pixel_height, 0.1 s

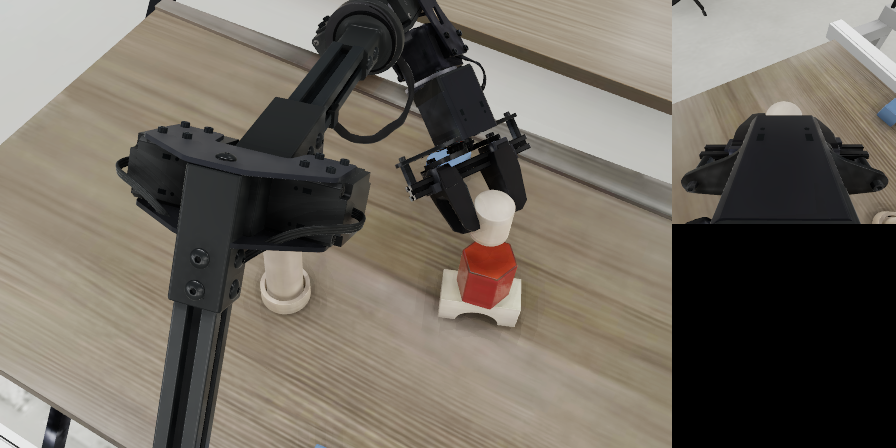R 106 468 377, 40 57 -71, -86 -2 -50, 28. Camera 583, 0 79 61, 100 0 0

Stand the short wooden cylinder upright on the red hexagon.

R489213110501501500489
